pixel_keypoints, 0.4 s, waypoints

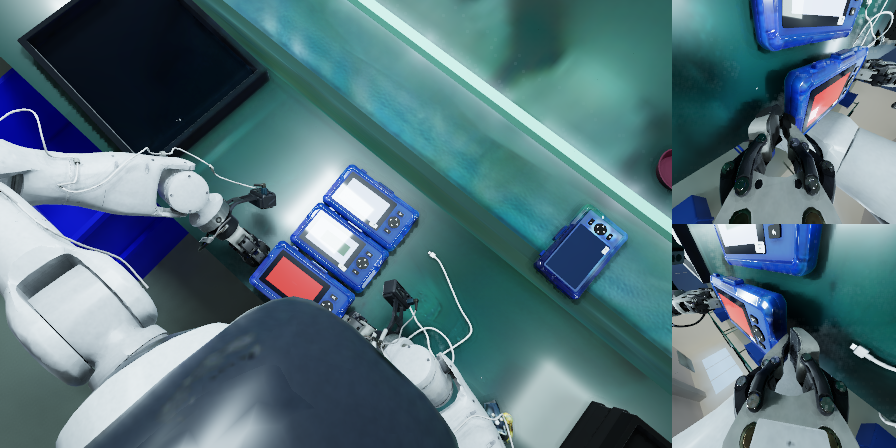R 19 208 943, -53 -24 82, 57 61 55, 0. L -165 77 975, 53 59 61, 59 26 -76, 0. Camera 1020, 0 -24 -97

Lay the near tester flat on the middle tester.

R541674495503632493508639493 L397504496436554492432549492
